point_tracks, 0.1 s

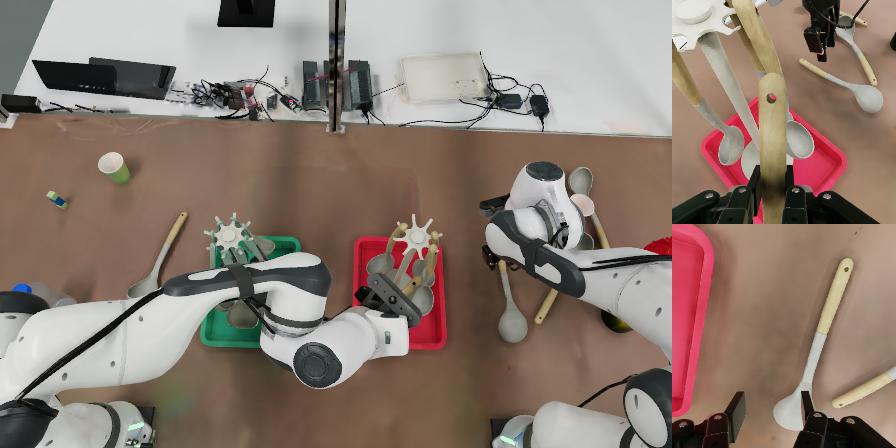R 433 101 1153, 6 59 80, 96 -25 11, 50. L 124 172 945, 44 -8 89, 68 69 -27, 21. Camera 1267, 2 -42 -91
0: (513.6, 236.7, 1.056)
1: (489.3, 266.4, 1.149)
2: (514.0, 259.3, 1.156)
10: (373.6, 320.2, 0.837)
11: (400.7, 311.6, 0.939)
12: (387.1, 297.5, 0.950)

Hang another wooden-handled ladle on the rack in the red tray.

0: (516.5, 225.4, 1.158)
1: (493.4, 258.2, 1.236)
2: (517.9, 256.5, 1.239)
10: (360.1, 310.5, 0.818)
11: (388.9, 288.6, 0.916)
12: (381.2, 282.6, 0.921)
